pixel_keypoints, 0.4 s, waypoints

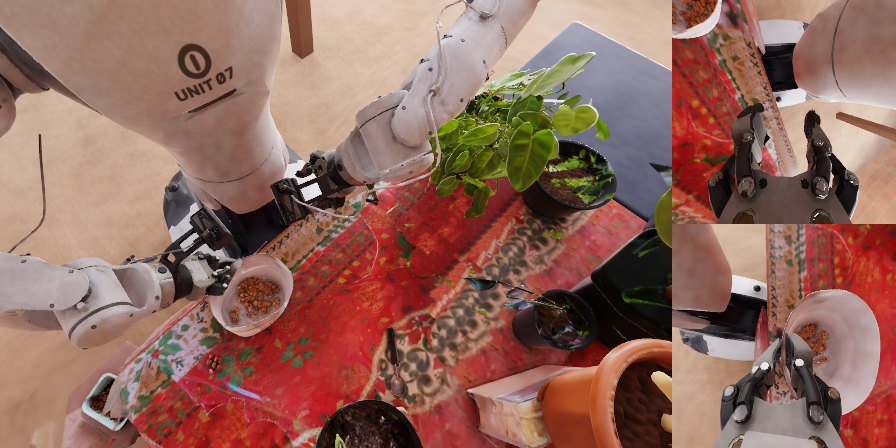R -195 81 654, 52 -11 85, 67 66 -33, 5. L -51 -66 649, -53 19 82, -41 -91 -5, 51. Camera 734, 0 -42 -91

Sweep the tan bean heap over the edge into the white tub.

R362596536413568527419579530 L508419500465422500481476501
